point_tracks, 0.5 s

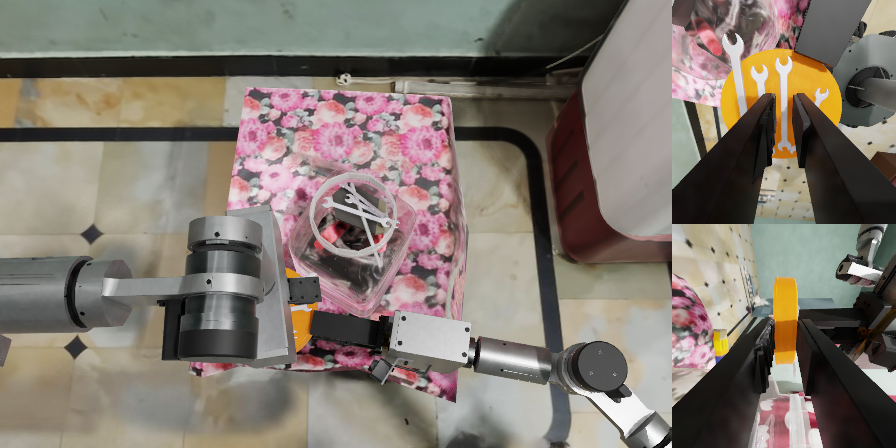R -15 123 699, -98 -16 10, -4 -33 -94, 19. L -69 101 684, 3 31 95, 15 94 -31, 14. Camera 917, -3 -31 -95
0: (423.4, 344.4, 0.687)
1: (324.8, 328.9, 0.717)
2: (322.7, 323.7, 0.680)
10: (262.5, 289.1, 0.570)
11: (279.3, 324.2, 0.679)
12: (275.8, 295.5, 0.690)

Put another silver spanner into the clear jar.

0: (423.2, 345.1, 0.686)
1: (324.1, 328.8, 0.708)
2: (323.0, 326.2, 0.689)
10: (261.9, 287.5, 0.571)
11: (278.1, 316.9, 0.682)
12: (275.8, 298.8, 0.688)
